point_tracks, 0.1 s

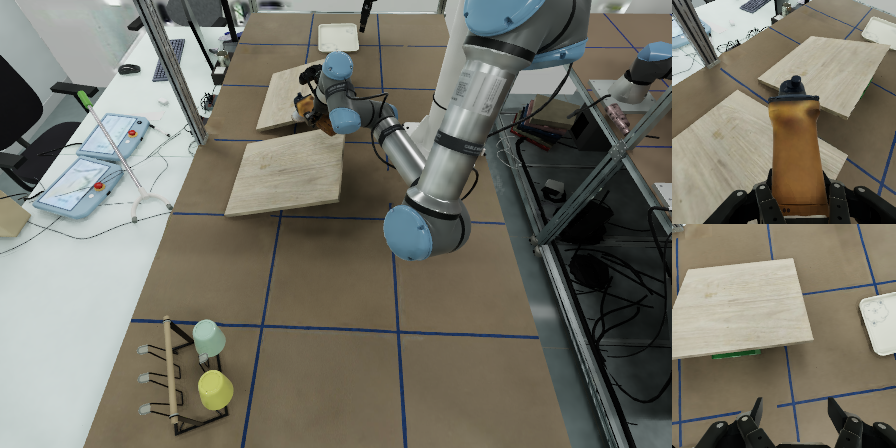R 114 -834 1447, -15 53 83, 20 -81 55, 83. L -57 -355 1171, -20 16 97, 81 -54 26, 55. Camera 1000, -1 -57 -82
0: (369.6, -4.1, 1.347)
1: (361.1, 32.9, 1.419)
2: (364.9, 20.9, 1.476)
10: (325.3, 102.7, 1.055)
11: (328.2, 115.3, 1.180)
12: (310.3, 125.3, 1.161)

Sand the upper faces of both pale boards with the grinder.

0: (370.0, -3.3, 1.344)
1: (360.5, 33.4, 1.418)
2: (366.0, 21.3, 1.473)
10: (330.3, 99.5, 1.064)
11: (329.2, 114.2, 1.185)
12: (320.6, 118.4, 1.177)
